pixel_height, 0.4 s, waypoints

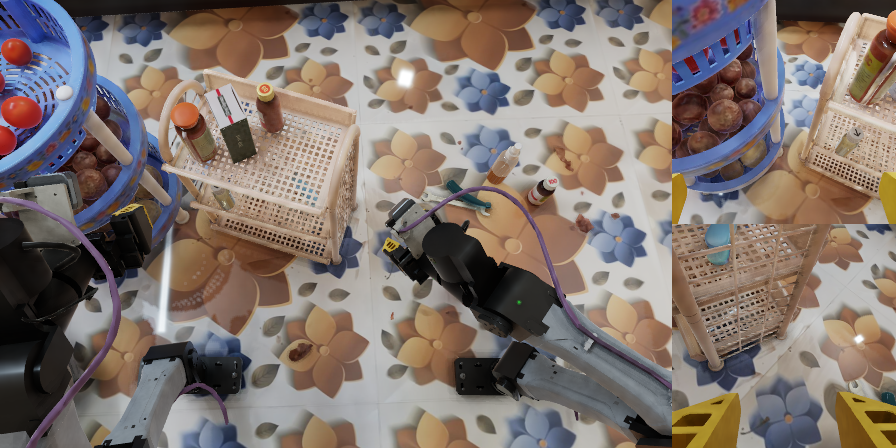R 113 757 252, -44 61 66, 72 -20 66, 45. L -309 562 207, -9 56 83, 99 -2 13, 93. Camera 987, 0 94 33, 100 0 0

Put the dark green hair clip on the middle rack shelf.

R486215202477468495501 L093217424
